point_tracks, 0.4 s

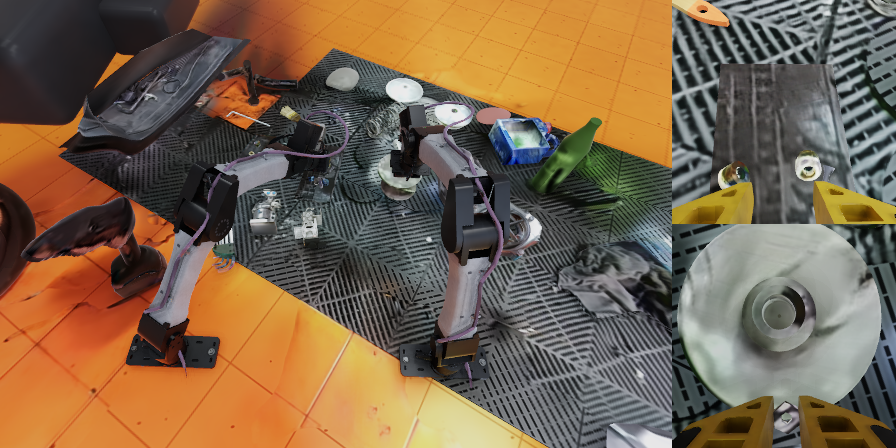R 194 -147 987, 2 13 99, 100 3 -3, 12. L -53 -199 1055, 25 -21 95, 96 16 -22, 29. Camera 848, 2 -54 -84
0: (413.2, 158.2, 0.868)
1: (399.2, 171.6, 0.988)
2: (410.5, 172.0, 0.987)
10: (305.2, 159.5, 0.942)
11: (326.1, 159.1, 1.050)
12: (310.7, 157.2, 1.060)

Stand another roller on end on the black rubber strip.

0: (415.0, 154.9, 0.850)
1: (400.5, 164.6, 0.970)
2: (409.7, 164.9, 0.970)
10: (311.2, 163.3, 0.956)
11: (331.6, 161.9, 1.064)
12: (316.7, 159.9, 1.074)
